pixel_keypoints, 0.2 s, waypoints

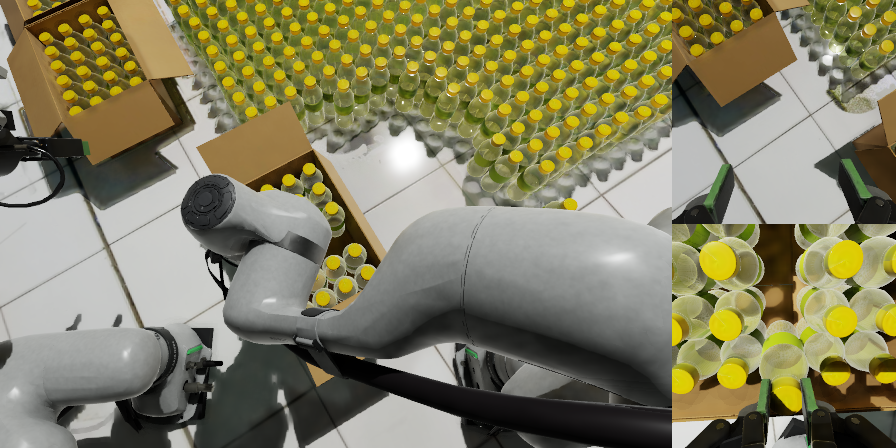R -126 76 730, 6 30 95, 48 83 -29, 30. L -467 -127 607, 3 -21 98, 100 -1 -4, 91. Camera 929, -4 -28 -96

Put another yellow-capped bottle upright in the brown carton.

R426543535438554524442566537
